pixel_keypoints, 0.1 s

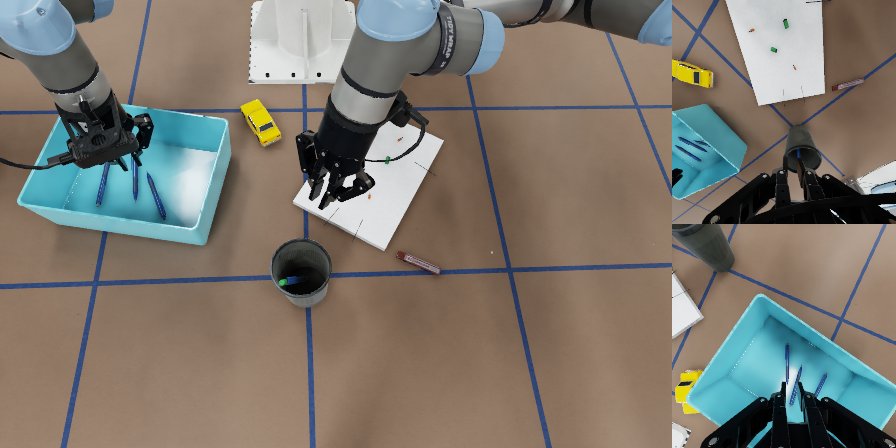R -366 -112 768, -5 41 91, -89 39 -22, 22. L -24 -42 676, -30 62 73, 75 62 -23, 20. Camera 802, 5 -41 -91

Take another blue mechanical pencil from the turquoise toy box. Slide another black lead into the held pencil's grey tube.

R265343500308399501283414499 L492435663496499667477478665
